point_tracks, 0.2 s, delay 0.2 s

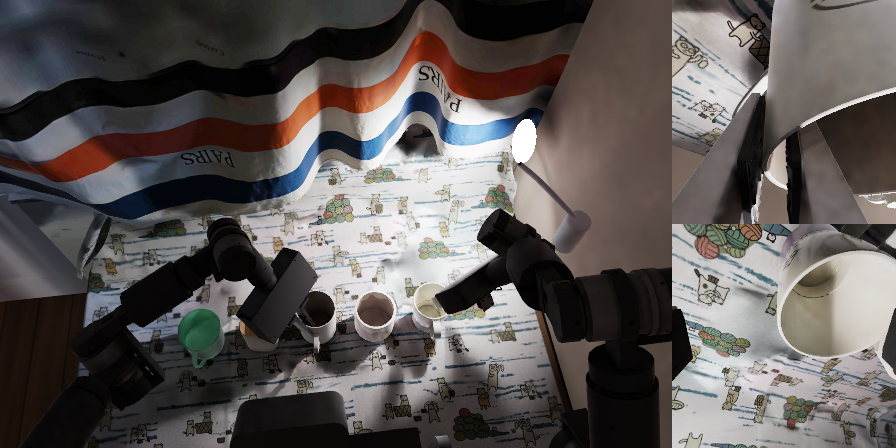R 238 130 1176, -22 27 94, -81 48 -33, 86. L -56 205 1178, 43 63 65, 51 -76 40, 8. Camera 1233, -2 -49 -87
0: (483.6, 278.8, 1.063)
1: (475.6, 275.9, 1.193)
2: (435.8, 303.7, 1.158)
10: (278.2, 294.2, 1.100)
11: (311.5, 321.5, 1.184)
12: (304.1, 333.0, 1.173)

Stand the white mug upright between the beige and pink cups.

0: (483.5, 278.8, 1.063)
1: (475.6, 276.0, 1.193)
2: (435.8, 303.7, 1.158)
10: (278.7, 296.1, 1.105)
11: (316.1, 316.9, 1.195)
12: (300.2, 341.7, 1.171)
